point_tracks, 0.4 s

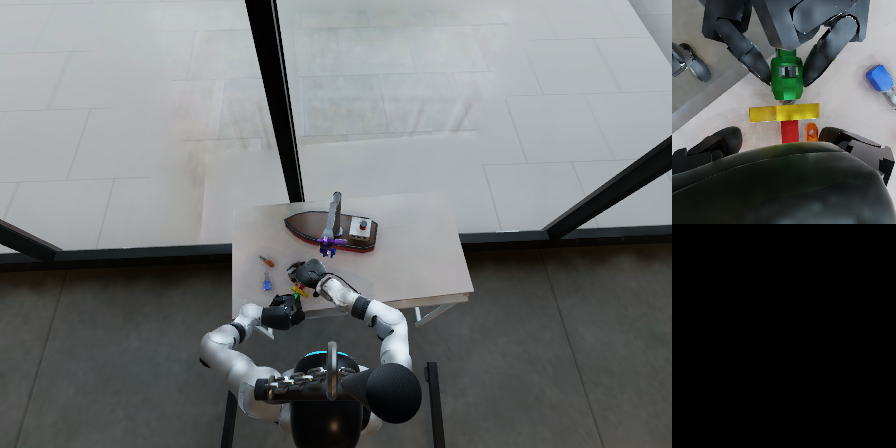R -101 199 1072, -28 59 76, -84 -54 11, 65, tips -31 44 134, -31 116 133, -57 44 58. L -129 237 1051, 37 -40 84, 86 48 -16, 24, tips 23 62 121, 23 89 125, 50 34 46. Camera 1100, 1 -42 -91
0: (313.1, 267.9, 0.981)
1: (315.4, 294.0, 1.067)
2: (293.4, 279.1, 1.076)
3: (-0.031, 0.044, 0.134)
4: (-0.031, 0.116, 0.133)
5: (-0.057, 0.044, 0.058)
10: (274.1, 325.1, 0.950)
11: (300.4, 303.7, 1.047)
12: (288.5, 296.5, 1.054)
13: (0.023, 0.062, 0.121)
14: (0.023, 0.089, 0.125)
15: (0.050, 0.034, 0.046)

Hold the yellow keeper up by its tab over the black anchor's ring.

0: (314.2, 273.2, 0.971)
1: (317.4, 299.2, 1.058)
2: (293.6, 283.4, 1.067)
3: (-0.031, 0.045, 0.134)
4: (-0.031, 0.117, 0.133)
10: (274.2, 324.9, 0.951)
11: (297.1, 301.5, 1.050)
12: (291.7, 298.2, 1.053)
